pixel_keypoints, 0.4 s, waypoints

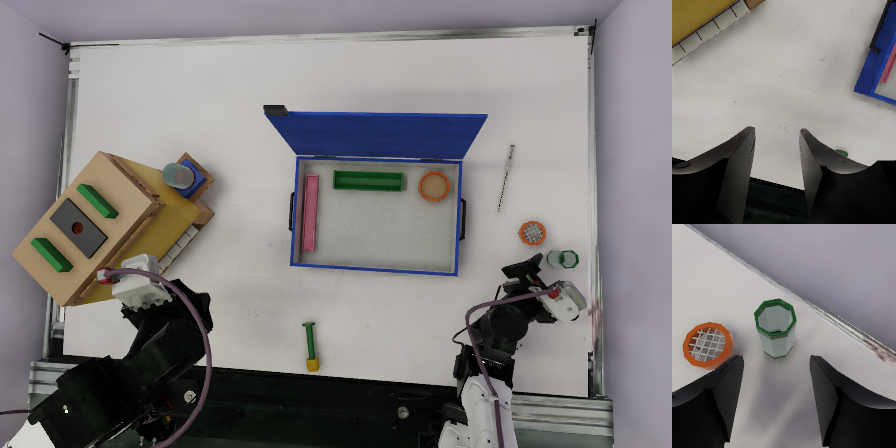R 388 88 790, 79 -58 21, 61 78 -12, 57. L -235 123 708, -3 -56 83, 95 -28 -16, 37. Camera 896, -13 -5 -99

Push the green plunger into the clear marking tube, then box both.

R665634500699550500725595501 L434732636462654628430660625
